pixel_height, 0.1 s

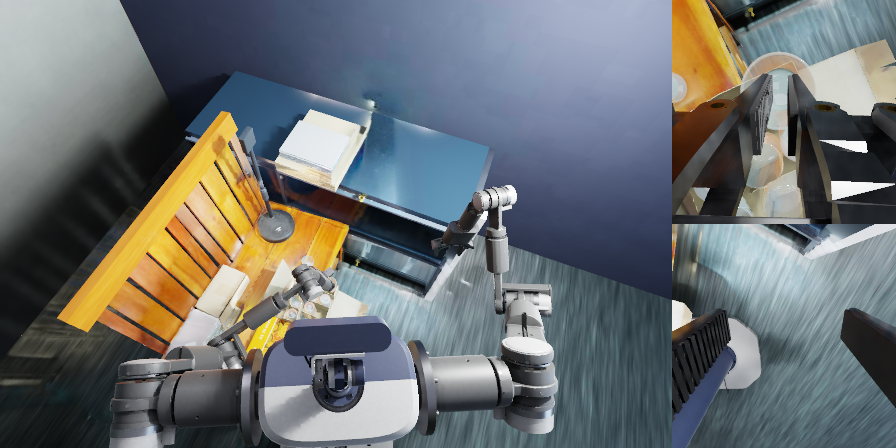R 393 1185 567, -2 100 0, 100 2 3, 73. L -22 1368 526, 26 94 24, 67 1 -74, 11. Camera 1479, 0 86 50, 100 0 0

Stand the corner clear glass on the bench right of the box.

R447254294500500500501 L330282125500500500509
